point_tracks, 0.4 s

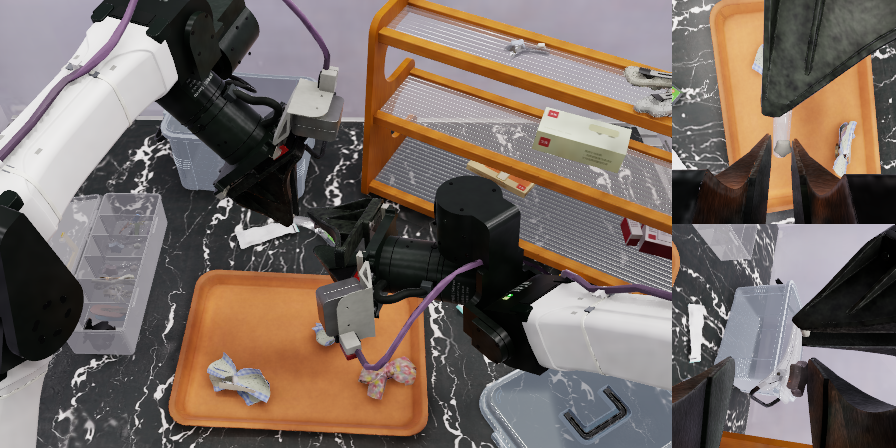R -19 10 695, -93 -12 34, -8 -84 -53, 45. L -52 -12 687, 68 60 42, -17 69 -71, 11. Camera 734, 0 -65 -76
0: (425.8, 248.3, 0.654)
1: (321.2, 257.7, 0.712)
2: (315.3, 207.9, 0.677)
10: (203.3, 140.1, 0.637)
11: (285.0, 222.9, 0.676)
12: (291.4, 203.4, 0.698)

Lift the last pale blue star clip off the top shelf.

0: (474.3, 257.2, 0.637)
1: (363.5, 244.1, 0.693)
2: (369.3, 199.0, 0.666)
10: (146.1, 130.8, 0.643)
11: (225.3, 213.1, 0.695)
12: (231.8, 195.4, 0.714)
